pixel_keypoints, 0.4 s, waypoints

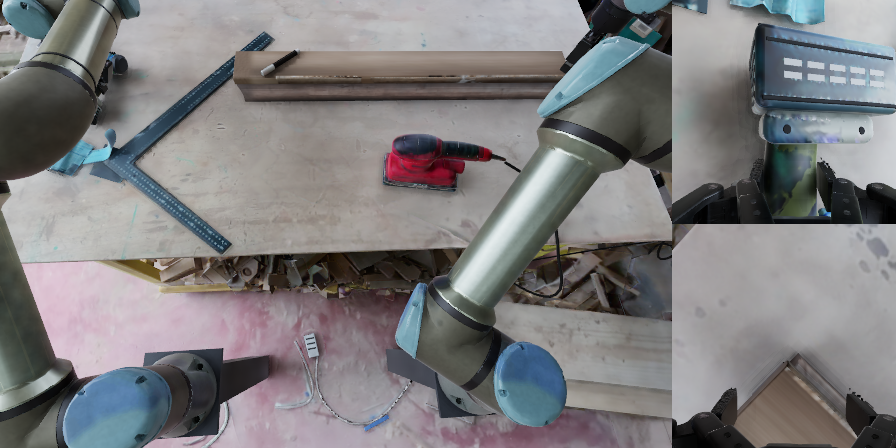R 635 -435 875, -3 35 94, -71 65 -26, 87. L -667 -382 895, -26 47 84, -96 -25 -15, 45. Camera 758, 2 -35 -94

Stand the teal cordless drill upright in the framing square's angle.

R770198500 L259228482270287488280292482
